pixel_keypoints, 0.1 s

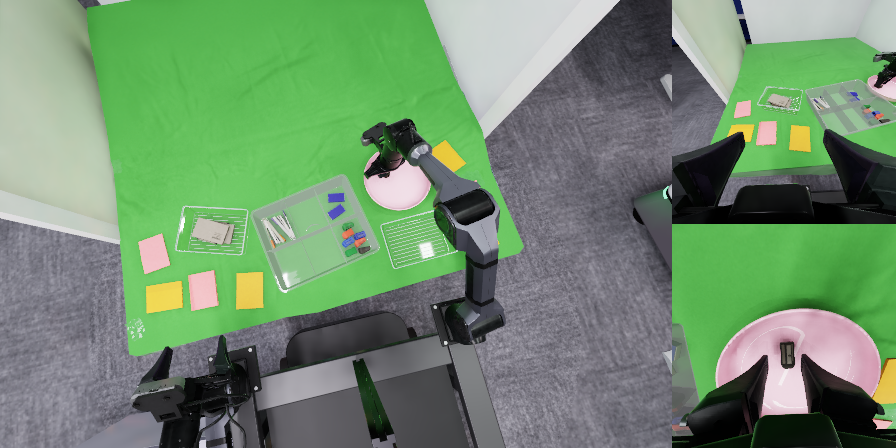R 151 -165 912, 0 21 98, 83 -54 12, 40. L -284 245 592, -18 -70 69, 98 -18 8, 100. Camera 884, 0 -22 -97

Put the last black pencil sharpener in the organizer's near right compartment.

R556395509542427508555414507 L348786500388673500328692500
